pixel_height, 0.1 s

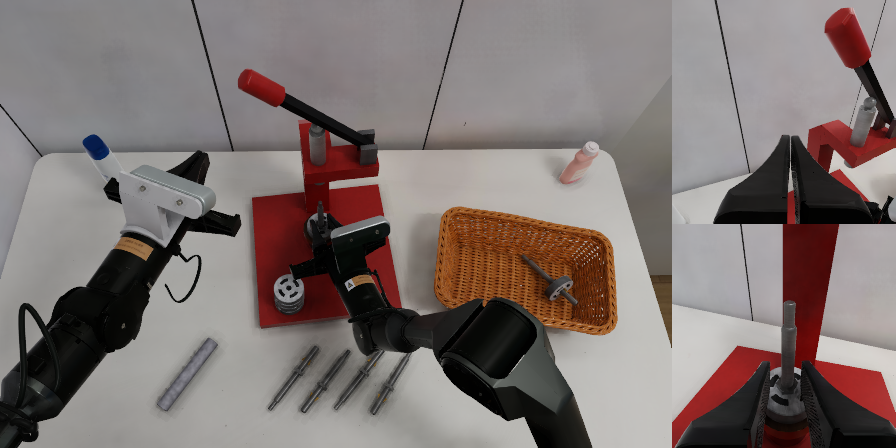R -20 818 433, -39 20 90, 92 1 39, 24. L -166 552 378, 31 13 94, 95 0 -31, 0. Camera 927, 0 88 47, 100 0 0

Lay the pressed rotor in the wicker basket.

R320216110501502500476 L199163375500500500500
